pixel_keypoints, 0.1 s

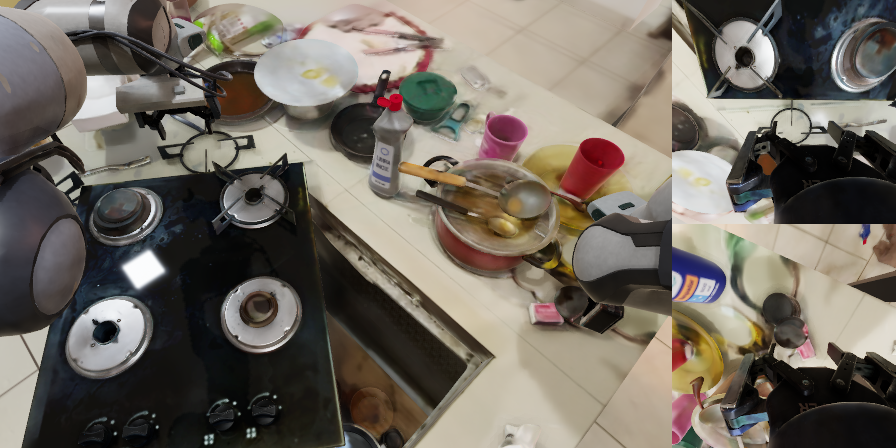R 419 128 729, 1 53 85, -43 77 -48, 88. L -292 -176 849, 0 55 83, -99 14 -9, 87. Camera 748, 0 -55 -84

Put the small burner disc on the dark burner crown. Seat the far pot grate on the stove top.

R788558515752569512746649510 L333293500328372500379362500
